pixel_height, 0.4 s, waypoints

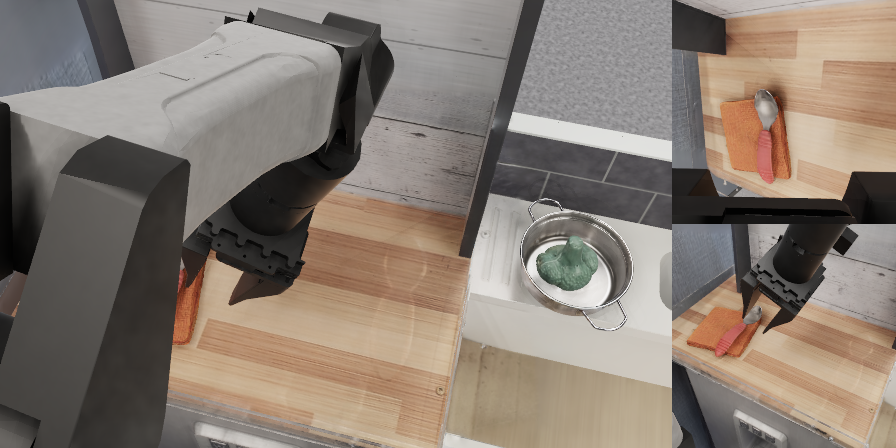R -99 523 301, -41 89 20, 88 44 -19, 35. Camera 603, 0 82 57, 100 0 0

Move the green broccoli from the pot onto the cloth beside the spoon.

R321262098519525437506
